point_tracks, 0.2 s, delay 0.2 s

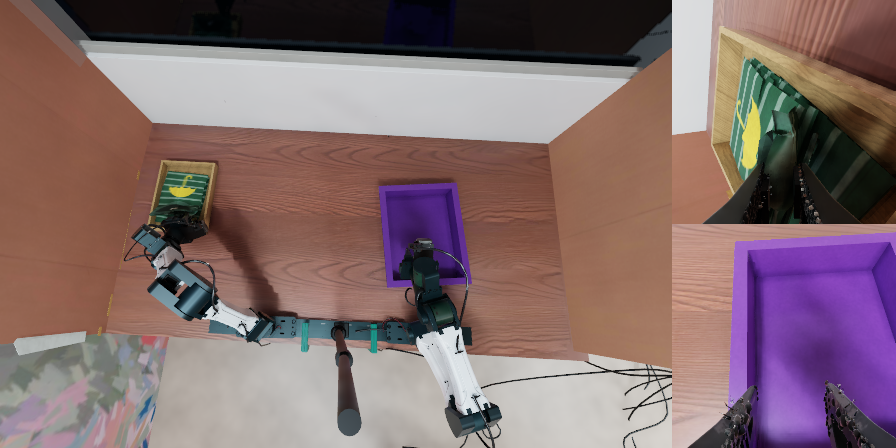R 240 86 976, 2 -56 83, 100 2 -1, 37. L -535 -26 1135, 4 -64 77, 20 76 62, 11. Camera 1164, 0 -26 -97
0: (421.7, 279.1, 0.877)
1: (404.3, 251.6, 0.976)
2: (422.9, 251.9, 0.976)
10: (172.5, 239.4, 1.043)
11: (189.2, 220.1, 1.145)
12: (184.9, 213.4, 1.126)

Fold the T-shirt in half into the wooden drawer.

0: (421.7, 279.2, 0.877)
1: (404.2, 251.6, 0.976)
2: (423.0, 252.0, 0.976)
10: (175.1, 243.2, 1.055)
11: (190.7, 223.5, 1.155)
12: (188.0, 219.2, 1.144)
